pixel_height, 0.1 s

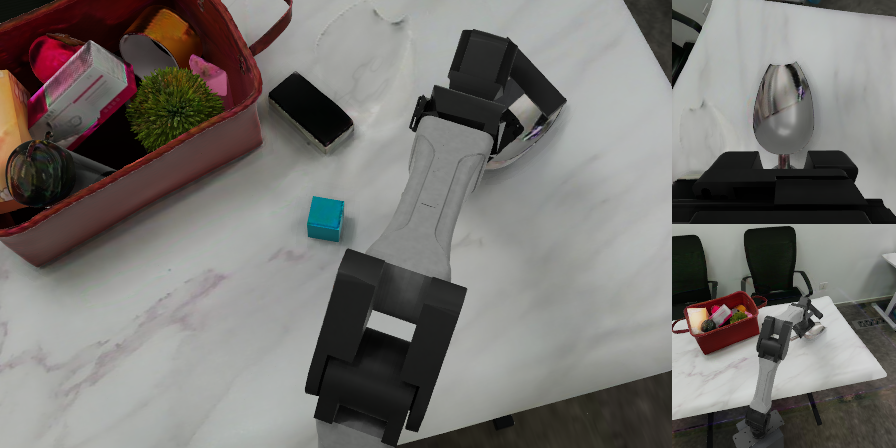R 134 904 448, 25 88 40, 64 16 -75, 16. Camera 959, 0 93 38, 100 0 0

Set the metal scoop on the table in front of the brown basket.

R439164109500500500484
